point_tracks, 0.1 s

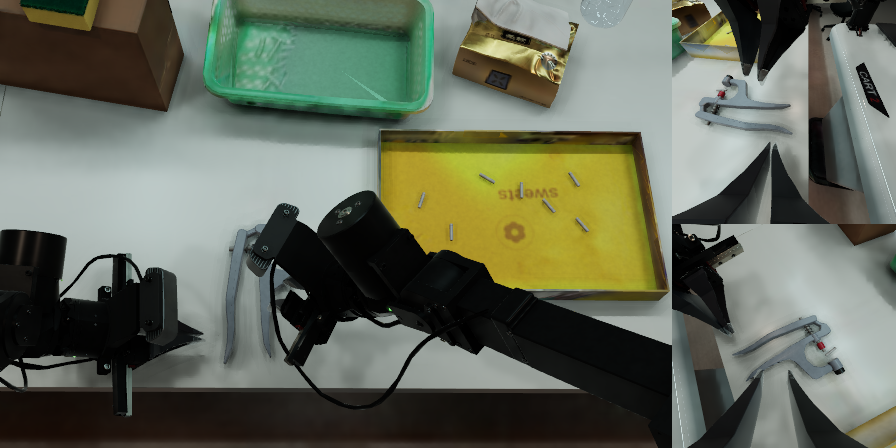R -52 76 822, -63 11 77, 44 -76 47, 26. L -157 121 827, 81 15 57, 10 92 -38, 0. Camera 850, 2 -39 -92
0: (360.5, 289.4, 0.730)
1: (276.9, 312.6, 0.811)
2: (297.4, 277.5, 0.833)
10: (78.4, 328.5, 0.759)
11: (190.3, 345.8, 0.823)
12: (189.8, 327.7, 0.831)

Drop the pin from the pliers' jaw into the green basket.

0: (337.1, 264.2, 0.724)
1: (279.2, 286.2, 0.825)
2: (307.2, 265.3, 0.841)
